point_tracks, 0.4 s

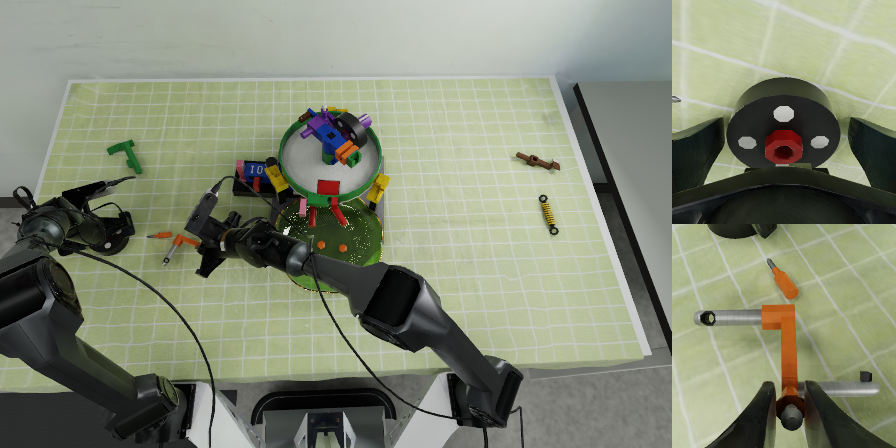R -281 43 847, -66 5 75, 37 -84 39, 14. L -517 28 900, -13 18 98, -93 31 -18, 101. Camera 868, 3 -41 -91
0: (230.1, 243.5, 0.757)
1: (199.7, 251.3, 0.840)
2: (207.9, 237.4, 0.854)
10: (81.2, 227.5, 0.783)
11: (79.1, 245.1, 0.889)
12: (134.8, 228.1, 0.911)

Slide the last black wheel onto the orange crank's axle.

0: (230.2, 243.5, 0.758)
1: (201.5, 248.4, 0.843)
2: (206.2, 240.3, 0.851)
10: (81.3, 227.5, 0.783)
11: (92.1, 241.1, 0.894)
12: (122.3, 231.9, 0.906)
